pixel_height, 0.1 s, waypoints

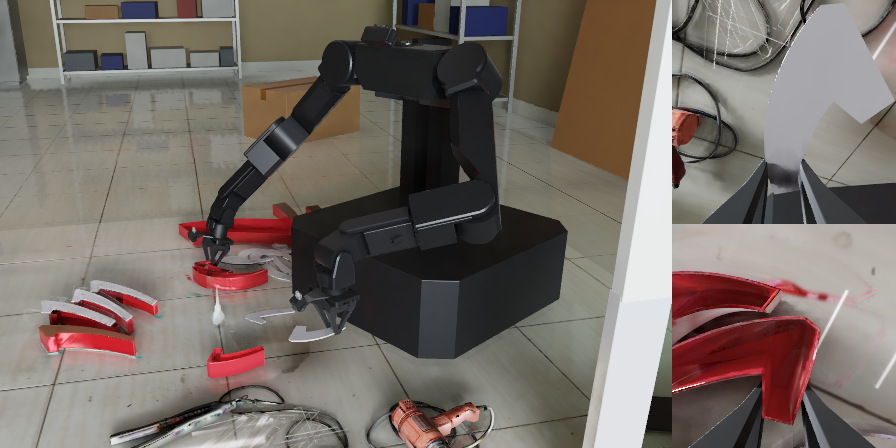R -399 858 1983, -22 96 -18, -64 -1 76, 27. L -4 706 1284, 0 100 2, -61 -1 80, 24. Base. Camera 892, 0 34 94, 100 0 0

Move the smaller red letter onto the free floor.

R213263035500501500473 L334327186501499500476 B500500500
